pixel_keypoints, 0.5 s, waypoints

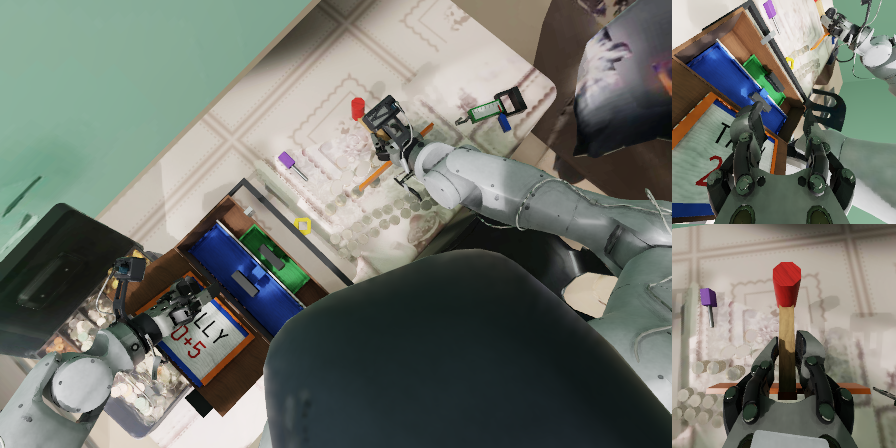R 91 -196 1007, -51 -46 73, 74 -66 11, 21. L -237 118 846, 59 -45 67, 71 -11 -69, 52. Camera 1054, 0 -16 -99

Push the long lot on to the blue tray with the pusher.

R566423487526396485532386483 L334618509401567511375562510
